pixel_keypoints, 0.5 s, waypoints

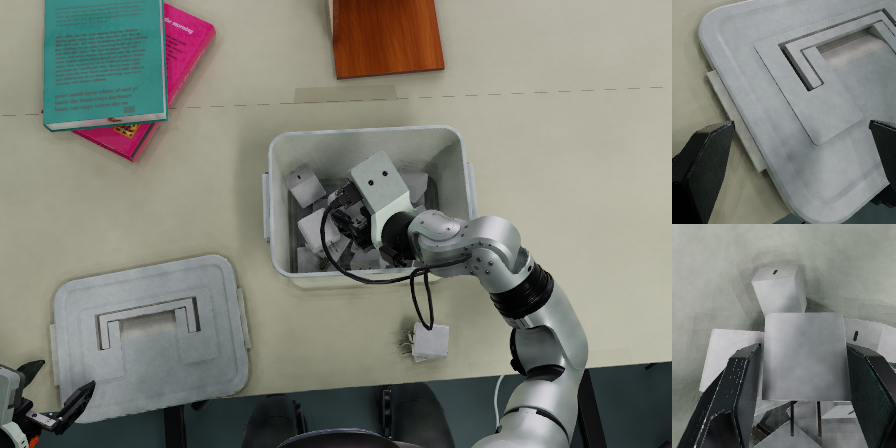R 18 -25 855, -52 -33 79, 79 -53 31, 44. L -347 194 854, 40 -49 78, 92 26 -30, 78. Camera 918, 0 -28 -96

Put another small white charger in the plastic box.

R619543449523525440565463448 L155834500261749499198709501
